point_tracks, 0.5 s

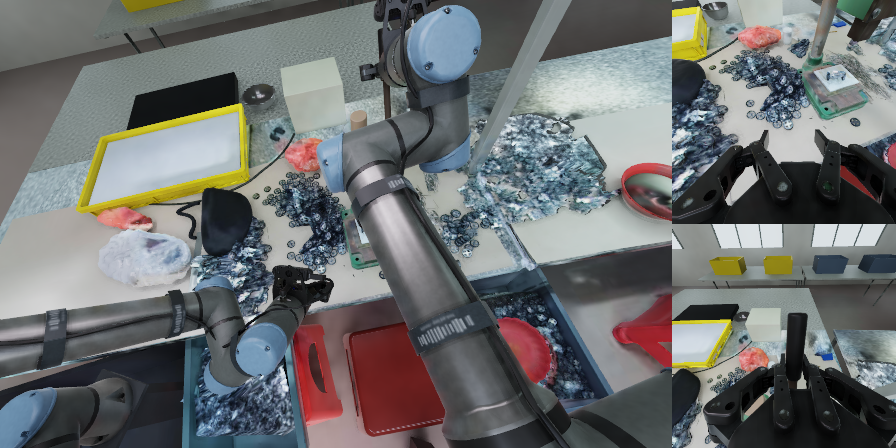R 107 -336 586, -7 -43 90, 98 -19 -2, 26. L -69 146 739, 19 -23 95, 98 8 -18, 72. Camera 822, -12 -48 -87
0: (400.3, 64.4, 0.477)
1: (374.5, 72.7, 0.586)
2: (395.3, 68.4, 0.585)
10: (296.5, 298.5, 0.624)
11: (327.2, 279.0, 0.731)
12: (295.1, 275.1, 0.747)

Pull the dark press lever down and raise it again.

0: (405.8, 74.5, 0.460)
1: (383.3, 72.0, 0.562)
2: (392.8, 70.0, 0.561)
10: (296.5, 298.5, 0.624)
11: (327.3, 279.0, 0.731)
12: (295.0, 275.1, 0.747)
